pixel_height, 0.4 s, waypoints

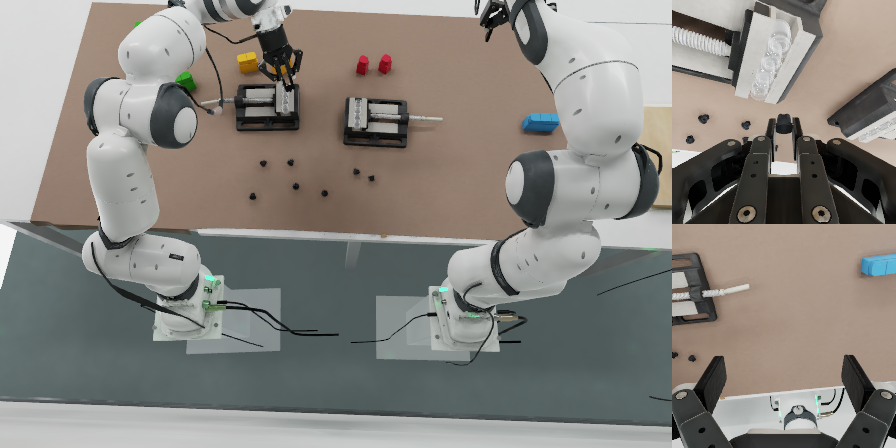R 407 824 717, 1 100 -8, 99 -2 -16, 88. L -127 1054 758, 26 82 -50, 91 -4 40, 18. Camera 1177, 1 95 31, 100 -1 0

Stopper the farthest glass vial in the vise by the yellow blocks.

L283079096498509504482
